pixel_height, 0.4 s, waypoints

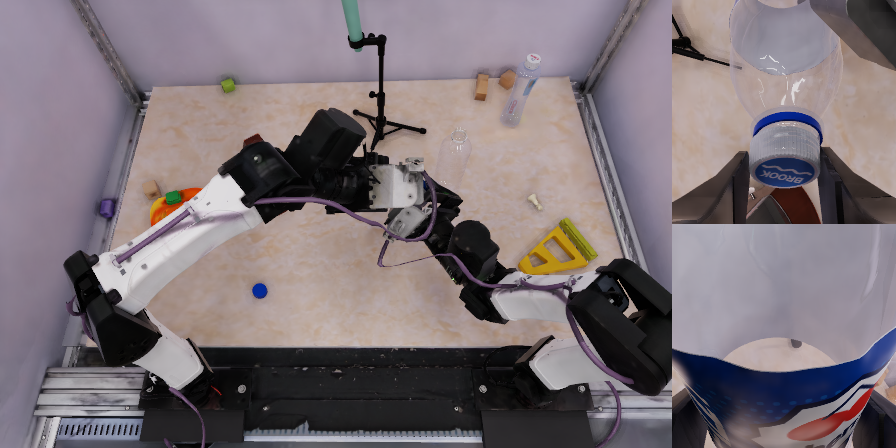R 117 780 495, -48 4 88, 61 -71 36, 61. L 15 666 433, 60 71 37, -3 48 -88, 29. Camera 952, -4 87 48, 100 4 0

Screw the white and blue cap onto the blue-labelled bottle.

R417194168499499499460 L363191285500503501471
